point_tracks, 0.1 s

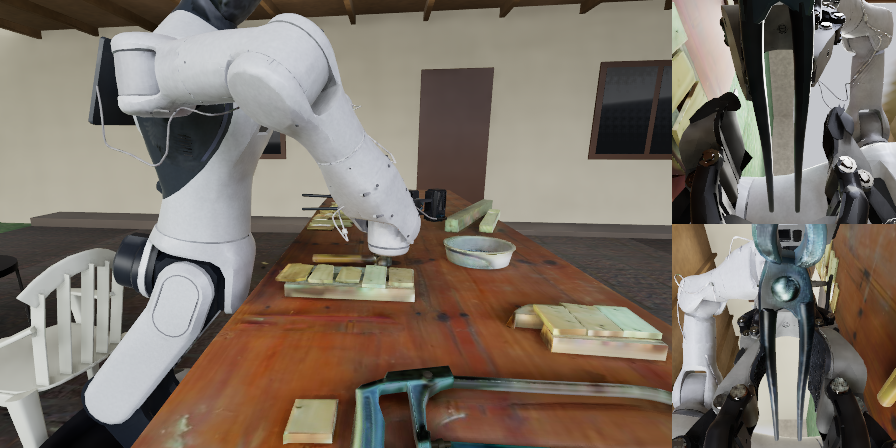R 122 -47 900, 13 -20 97, 0 98 20, 32. L 86 -52 915, -13 21 -97, -1 -98 -21, 57. Camera 318, 0 -98 -21
0: (387.2, 212.8, 0.784)
1: (387.2, 193.6, 0.895)
2: (386.7, 215.1, 0.906)
10: (373.1, 195.8, 1.031)
11: (371.4, 186.8, 0.906)
12: (371.0, 218.1, 0.923)

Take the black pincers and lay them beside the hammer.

0: (387.9, 211.8, 0.783)
1: (388.0, 195.8, 0.896)
2: (387.6, 210.7, 0.904)
10: (373.1, 195.8, 1.031)
11: (371.5, 186.5, 0.906)
12: (371.0, 218.4, 0.923)
